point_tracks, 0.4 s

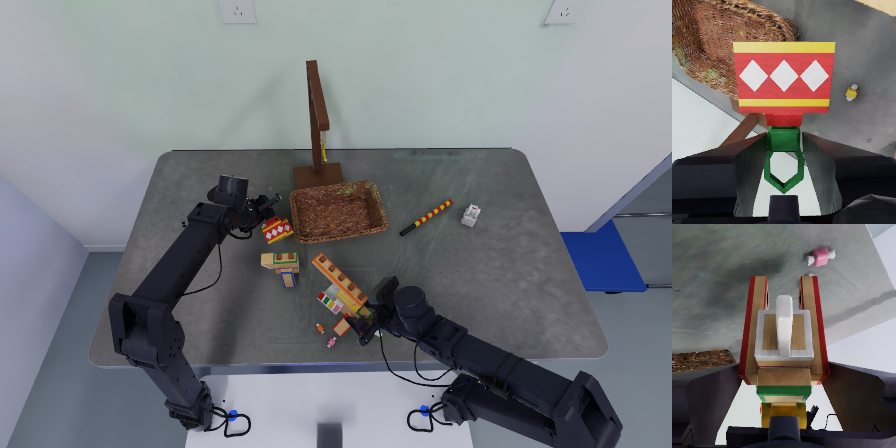R 47 215 868, -75 -4 66, -60 46 -66, 63. L -185 -28 941, 29 -7 95, -84 46 29, 26. Camera 955, 1 -56 -83
0: (397.2, 321.5, 0.789)
1: (364.3, 300.6, 0.895)
2: (345.4, 321.5, 0.841)
10: (242.7, 215.5, 0.827)
11: (260.6, 217.4, 0.948)
12: (273.9, 209.4, 0.935)

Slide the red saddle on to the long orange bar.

0: (397.2, 320.9, 0.787)
1: (359.2, 304.7, 0.879)
2: (349.9, 315.3, 0.851)
10: (250.1, 221.3, 0.805)
11: (273.4, 212.7, 0.918)
12: (280.0, 211.4, 0.910)
